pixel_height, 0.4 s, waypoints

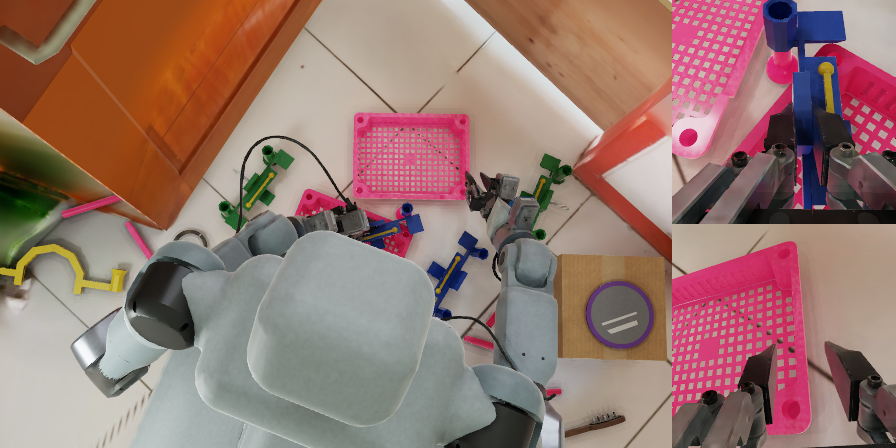R 293 1724 378, -20 68 71, 96 29 -1, 34. L 80 1723 272, 68 71 20, 28 1 -96, 10. Camera 1792, 0 99 16, 100 0 0

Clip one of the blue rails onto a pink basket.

R471166048500500500499 L375225069500500500490
